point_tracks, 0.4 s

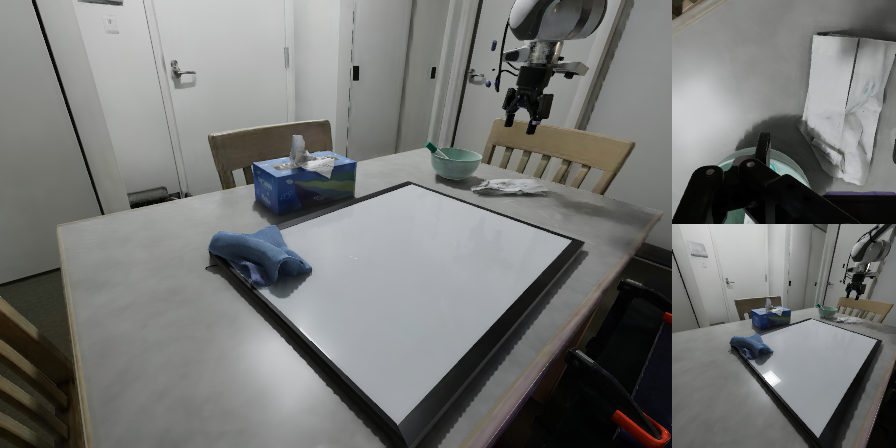R 511 -260 911, -2 87 49, 19 48 -86, 89. Camera 327, 4 -89 -46
0: (531.7, 84.7, 0.853)
1: (506.2, 126.7, 0.958)
2: (532.0, 135.8, 0.865)

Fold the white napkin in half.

0: (533.6, 84.1, 0.845)
1: (506.3, 126.4, 0.950)
2: (532.6, 135.8, 0.857)
